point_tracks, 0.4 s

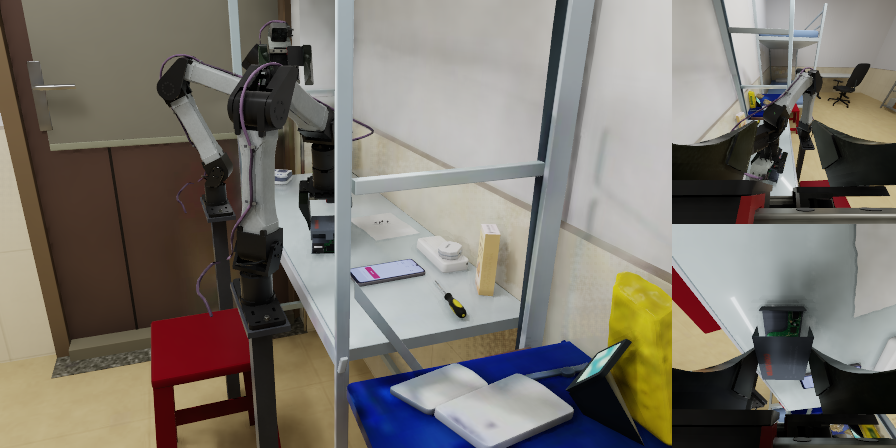R -25 -2 1300, 1 81 59, 100 -3 1, 74. L -110 -371 1299, 26 1 -97, -96 7 -26, 86. Camera 530, 0 -93 -36
0: (324.6, 181.2, 1.229)
1: (306.7, 223.6, 1.299)
2: (345.0, 222.6, 1.301)
10: (283.1, 84.4, 1.415)
11: (269.6, 72.3, 1.285)
12: (312.2, 72.5, 1.313)

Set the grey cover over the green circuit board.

0: (324.7, 185.1, 1.243)
1: (315.4, 226.5, 1.314)
2: (336.8, 226.0, 1.314)
10: (283.2, 84.4, 1.415)
11: (269.4, 72.4, 1.285)
12: (312.4, 72.4, 1.313)
